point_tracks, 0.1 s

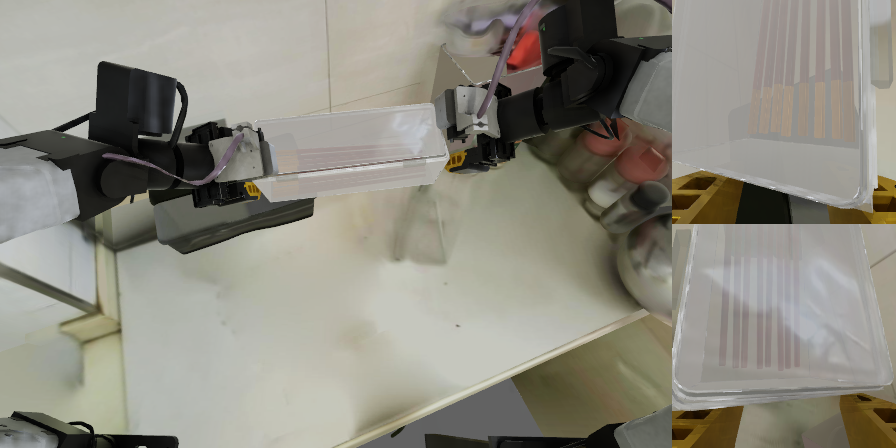R 162 -128 522, -66 7 75, -7 -100 3, 57. L -126 -84 528, 55 -11 83, 16 99 2, 45. Camera 546, -1 -49 -87
0: (531.4, 113.6, 0.432)
1: (446.8, 163.8, 0.521)
2: (442.8, 112.9, 0.523)
10: (179.1, 165.7, 0.429)
11: (255.8, 189.6, 0.529)
12: (248.7, 146.6, 0.527)

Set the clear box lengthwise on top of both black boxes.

0: (479.4, 98.1, 0.438)
1: (401.0, 155.1, 0.512)
2: (390.8, 104.6, 0.514)
10: (158.3, 164.1, 0.402)
11: (248.4, 184.8, 0.496)
12: (239.5, 139.0, 0.492)
